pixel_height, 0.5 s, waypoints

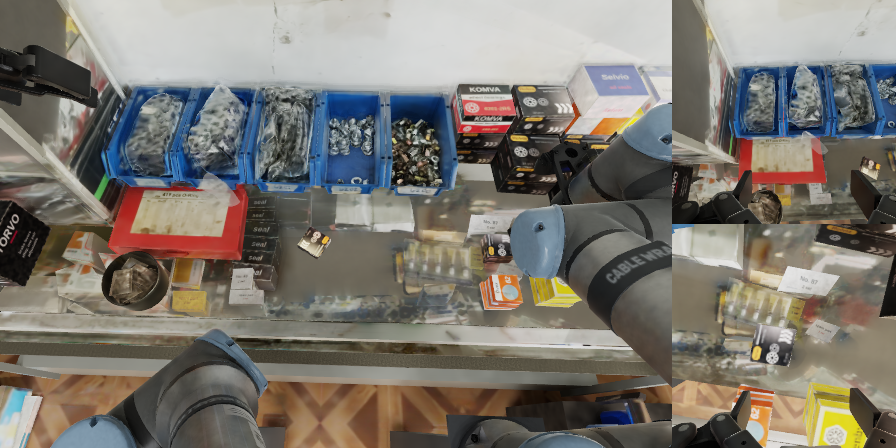R 366 621 298, -1 100 5, 99 0 15, 87. L -321 302 329, 4 87 48, 100 -1 -7, 88. Camera 734, -1 88 48, 100 1 0

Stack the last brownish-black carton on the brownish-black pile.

R407214090516443507499
